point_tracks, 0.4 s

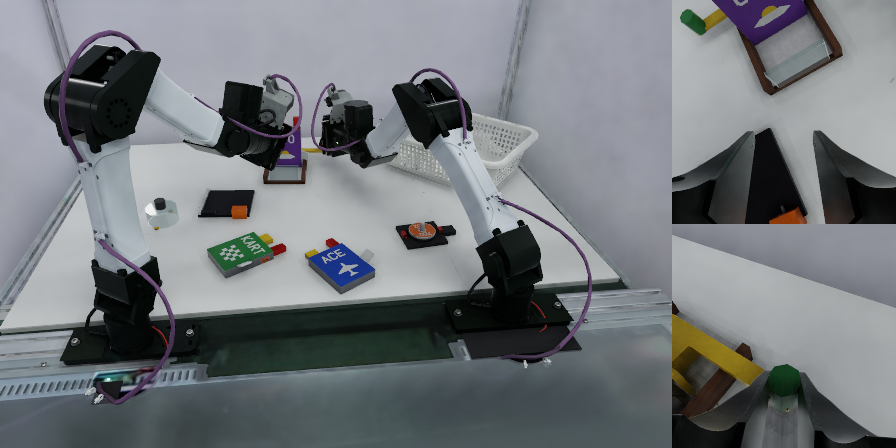R -29 -219 1305, -48 -38 79, 88 -27 40, 22. L -152 -154 1081, 23 -17 96, 88 45 -13, 45. Camera 607, 0 -83 -56
0: (347.6, 153.6, 1.210)
1: (318.1, 143.4, 1.297)
2: (331.9, 140.3, 1.314)
10: (244.9, 155.7, 0.965)
11: (279.9, 160.4, 1.076)
12: (254.2, 147.7, 1.085)

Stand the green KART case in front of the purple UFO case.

0: (347.6, 153.6, 1.210)
1: (321.7, 142.6, 1.301)
2: (328.4, 141.1, 1.309)
10: (243.4, 153.7, 0.933)
11: (278.5, 179.5, 1.038)
12: (255.7, 163.3, 1.058)
